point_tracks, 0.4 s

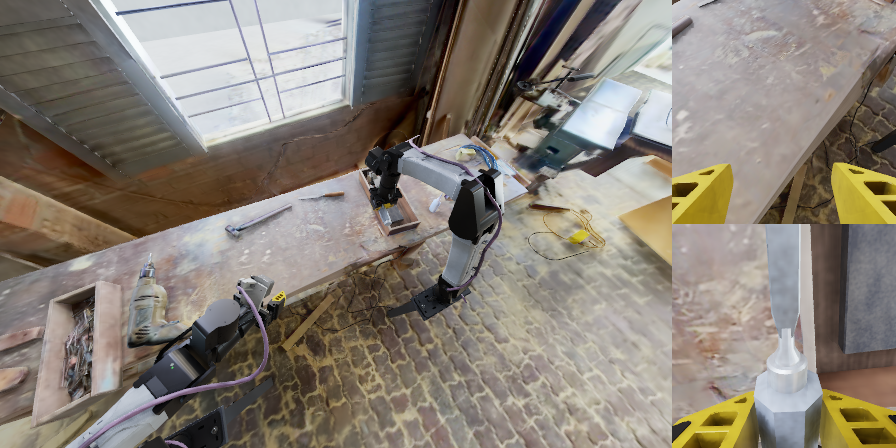R 177 -66 737, 2 52 85, 98 -20 10, 29. L -181 189 534, 35 -33 88, 90 38 -22, 53. Camera 724, 0 -50 -87
0: (387.8, 185.8, 0.634)
1: (375.3, 208.3, 0.734)
2: (387.2, 205.9, 0.739)
10: (238.2, 324.1, 0.429)
11: (283.0, 296.4, 0.526)
12: (261.9, 284.6, 0.542)

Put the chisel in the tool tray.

0: (399.3, 179.1, 0.656)
1: (388.7, 201.1, 0.758)
2: (393.2, 199.8, 0.761)
10: (237.8, 324.3, 0.428)
11: (283.1, 296.5, 0.524)
12: (261.4, 284.4, 0.540)
